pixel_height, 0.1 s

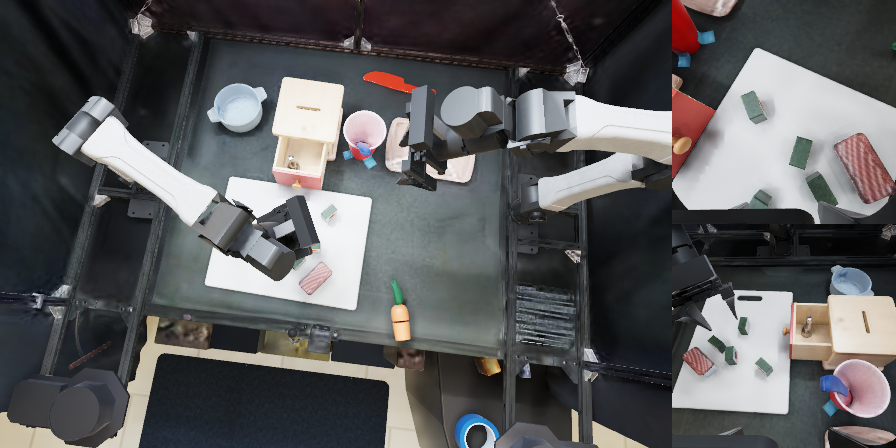R 133 699 283, -75 66 8, 11 1 99, 74. L -101 846 165, 51 82 25, 33 9 -94, 59. Camera 954, 1 97 23, 100 -1 0

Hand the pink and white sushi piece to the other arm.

R404163255 L291256112503477483500
